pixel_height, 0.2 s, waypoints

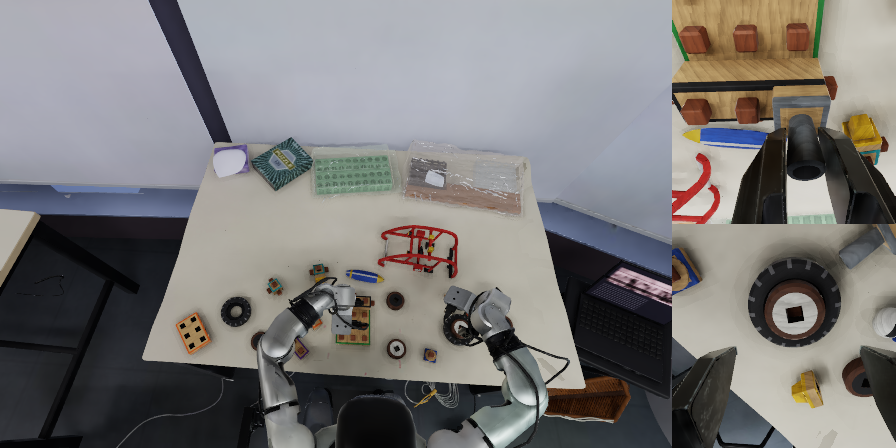R 340 919 208, -1 100 1, 60 0 80, 71. L 15 942 280, 0 96 28, -100 -1 4, 18. Camera 1021, 0 88 48, 100 0 0

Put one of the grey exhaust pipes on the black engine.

R469322102 L342300073498500502485
